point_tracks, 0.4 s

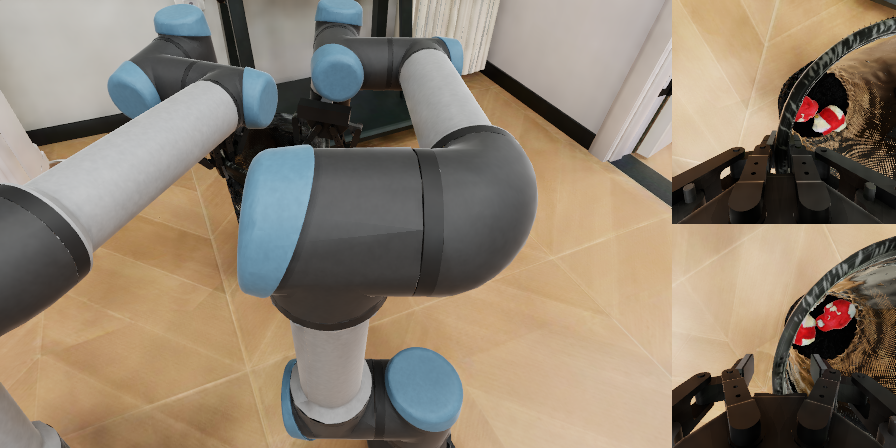R -26 -138 894, -11 71 70, -98 -19 4, 57. L -218 -111 857, 5 67 74, 77 -50 40, 9. Camera 852, 0 -70 -71
0: (329.3, 105.9, 0.810)
1: (341.9, 161.2, 0.892)
2: (305.4, 154.4, 0.895)
10: (210.6, 117.0, 0.768)
11: (232.8, 165.1, 0.863)
12: (220.2, 171.6, 0.851)

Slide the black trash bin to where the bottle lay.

0: (329.1, 105.9, 0.810)
1: (332.3, 159.5, 0.893)
2: (314.7, 156.2, 0.894)
10: (210.5, 117.0, 0.768)
11: (230.8, 166.2, 0.861)
12: (222.1, 170.7, 0.853)
